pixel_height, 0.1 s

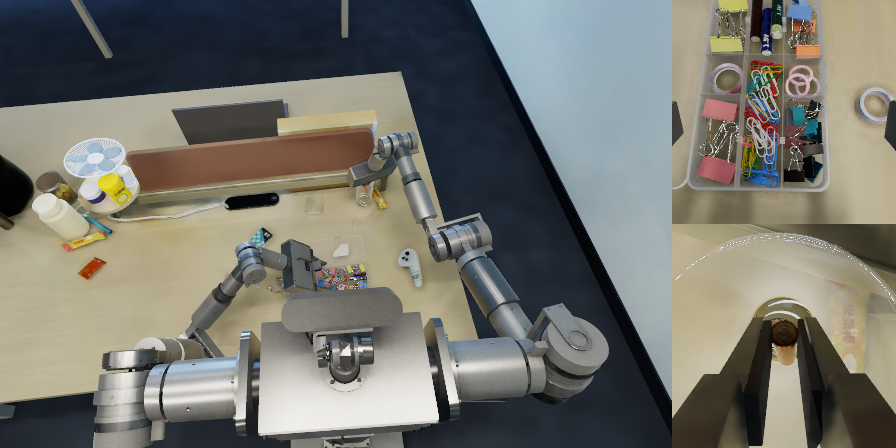R 81 1125 827, -12 95 29, 92 0 39, 10. L -60 1143 482, 64 76 9, 13 0 -99, 80. Camera 1237, -2 86 51, 100 2 0

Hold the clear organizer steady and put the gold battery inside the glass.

R365185101499500500497 L324276094500500500499
